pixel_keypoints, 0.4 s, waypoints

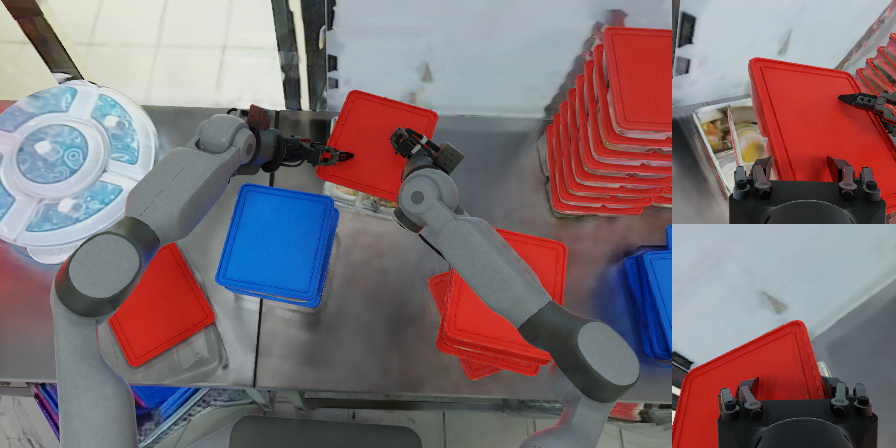R 163 -179 1238, 2 -46 89, 81 54 25, 70. L 8 -151 1228, 71 -6 70, 68 32 -66, 64. Camera 1261, 0 -41 -91

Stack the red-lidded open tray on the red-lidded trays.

R599407431574358436604389437 L483397430541406434516393431
